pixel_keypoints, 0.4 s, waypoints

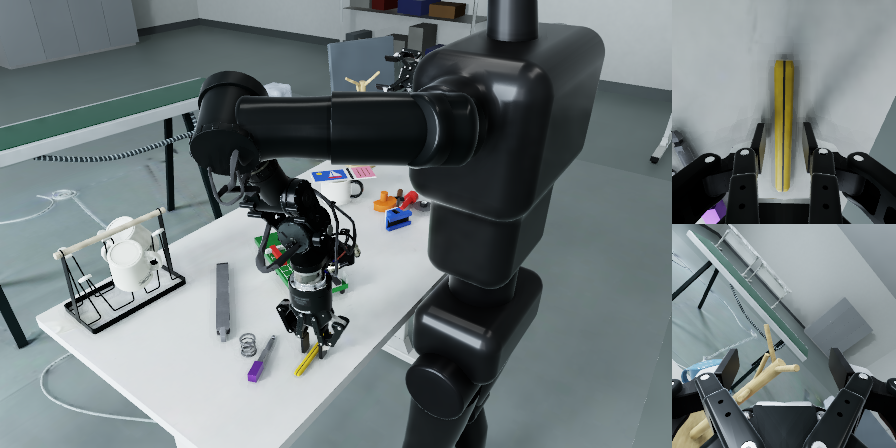R 128 -434 1472, -89 -22 40, 30 -94 17, 87. L -41 232 954, 2 86 51, 89 21 -40, 34. Camera 704, 0 -86 -52

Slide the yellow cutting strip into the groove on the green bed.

L474609498482687506473682492
